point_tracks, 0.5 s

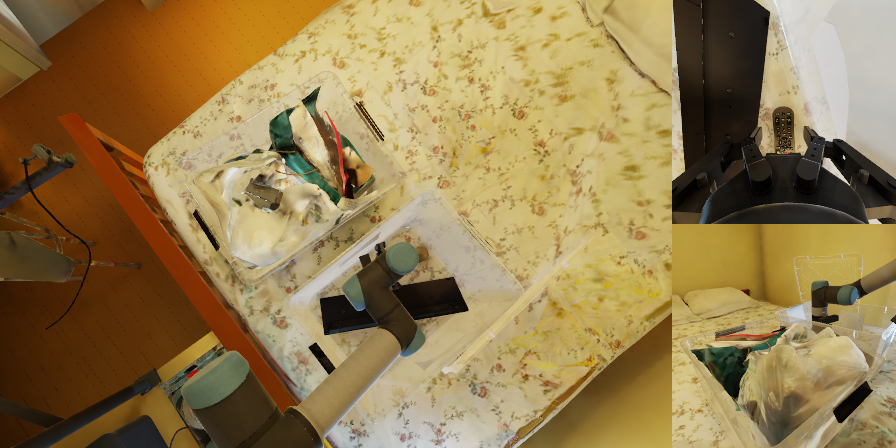R 145 133 1197, -4 19 98, -33 -93 17, 64. Camera 1301, 0 -13 -99
0: (390.7, 264.3, 1.079)
1: (388.8, 281.3, 1.190)
2: (379.1, 254.9, 1.204)

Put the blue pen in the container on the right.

0: (394.7, 255.3, 0.929)
1: (389.5, 276.9, 1.038)
2: (382.2, 246.0, 1.055)
